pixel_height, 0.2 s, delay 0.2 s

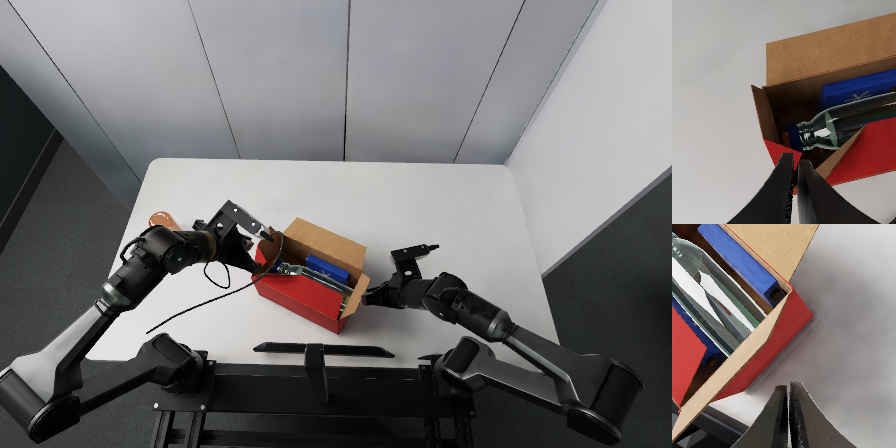R 106 802 305, -37 85 37, 92 26 30, 0. L -188 701 372, 34 81 47, 81 1 -59, 0. Camera 978, 0 86 51, 100 0 0

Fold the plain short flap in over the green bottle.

R363285169501496504500 L246244277500500500500
